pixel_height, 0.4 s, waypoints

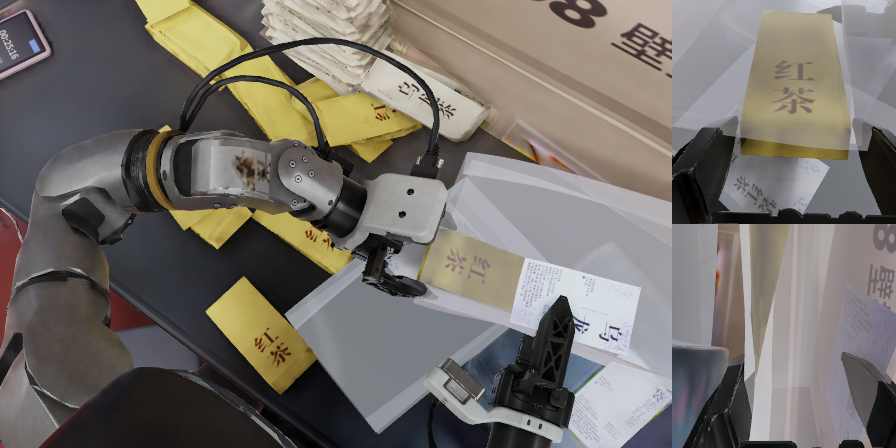R 191 565 82, 33 1 94, -5 -100 3, 50. L 93 577 136, 79 55 -26, -30 -2 -95, 65. Camera 697, 0 96 28, 100 0 0

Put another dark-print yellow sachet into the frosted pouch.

R552315133500500500459 L361231132500501501505
